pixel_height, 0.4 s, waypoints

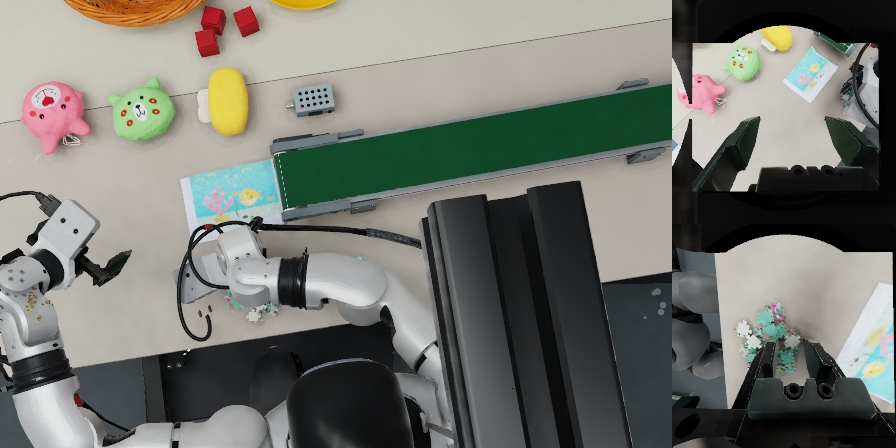R -131 1222 117, -1 100 -7, -36 7 93, 29. L -306 1085 157, 41 77 49, 77 -1 -64, 76. Camera 1240, 0 99 16, 100 0 0

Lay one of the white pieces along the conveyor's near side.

R246276018501500500490 L103236155500500500499
